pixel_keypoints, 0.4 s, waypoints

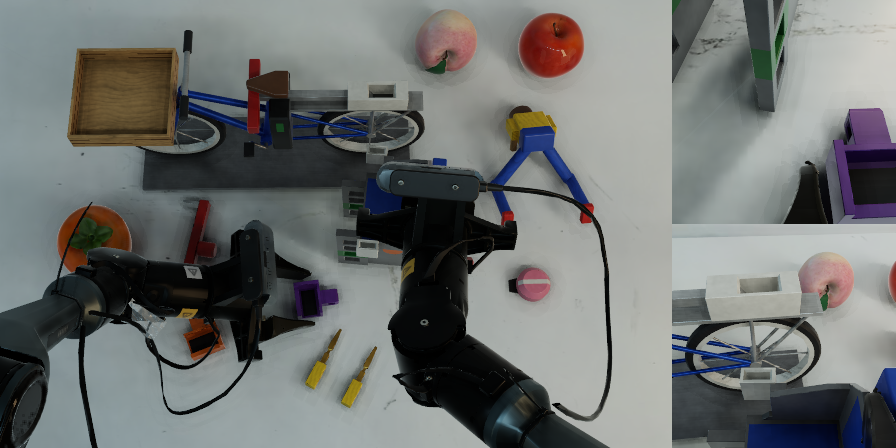R 100 -41 814, 12 -63 77, 99 9 -8, 14. L -41 86 946, 80 12 58, 10 94 -33, 51. Camera 934, 0 -34 -94

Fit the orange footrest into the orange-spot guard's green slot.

R598556508590440510610442511 L359600490457661490452564492
